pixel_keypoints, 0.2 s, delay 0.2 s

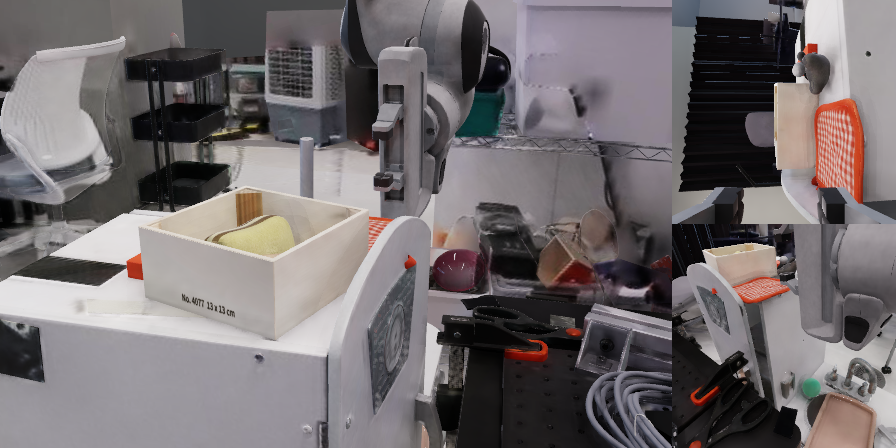R 49 -70 727, -37 40 -84, 4 91 42, 42. Camera 242, 0 -94 -33

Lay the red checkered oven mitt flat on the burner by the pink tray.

R575404531544398532543486526
